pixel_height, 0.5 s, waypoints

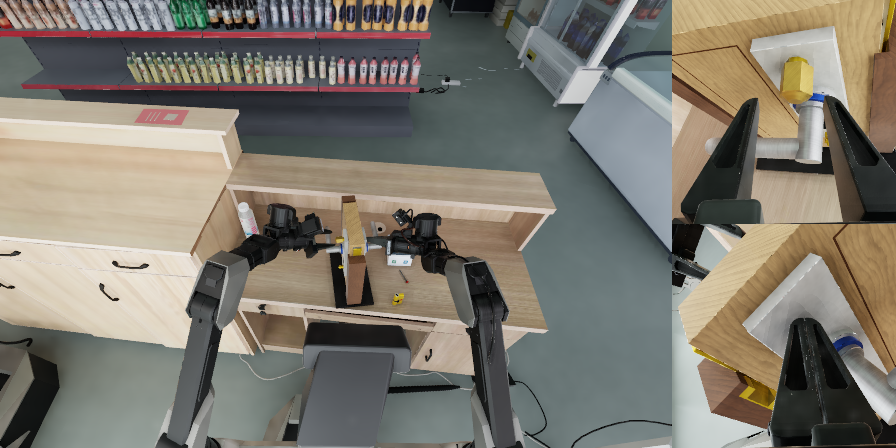R 99 732 568, -92 20 33, 39 52 76, 0. L -21 717 559, 86 39 34, 23 31 -92, 36. Camera 1013, 0 76 65, 100 0 0

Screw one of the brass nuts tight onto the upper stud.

R368240282500498501500 L331236296469490476501
